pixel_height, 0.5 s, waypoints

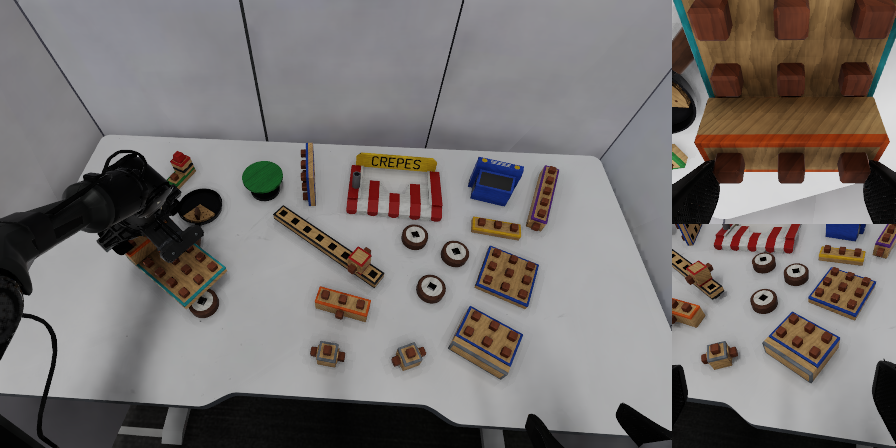R 260 469 64, -15 53 83, 99 10 12, 99. L -340 591 391, -40 87 28, -61 -3 -79, 77. Camera 695, 0 83 56, 100 0 0

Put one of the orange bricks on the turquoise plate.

R583423227 L107235094504492501460
